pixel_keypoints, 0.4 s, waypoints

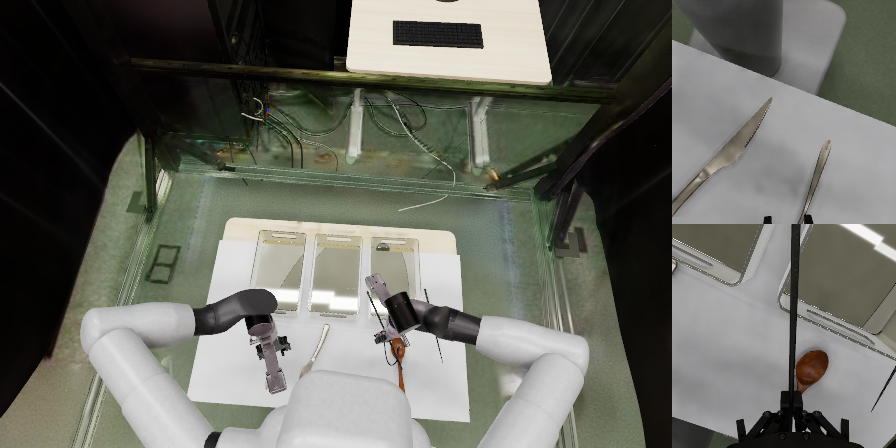R 146 318 1168, -2 46 89, 93 -32 18, 4. L -173 370 1196, 5 61 79, -95 29 -16, 31. Camera 1292, 1 -46 -89

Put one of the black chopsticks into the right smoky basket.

R566604530557624529562621527 L437671498439704496455681505
